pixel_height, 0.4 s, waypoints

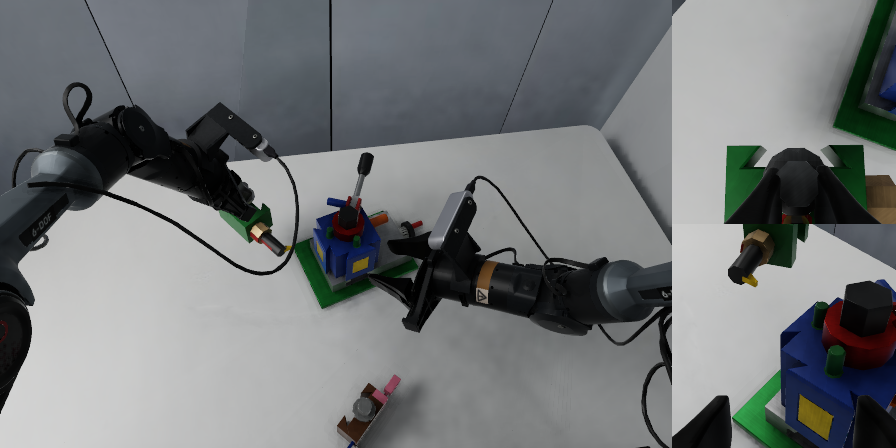R 72 569 313, -80 42 43, 47 -1 88, 53. L -141 537 415, 36 86 37, 72 0 -70, 17. Camera 710, 0 83 55, 100 0 0

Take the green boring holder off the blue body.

R388263141500500500501 L189200127502464499483
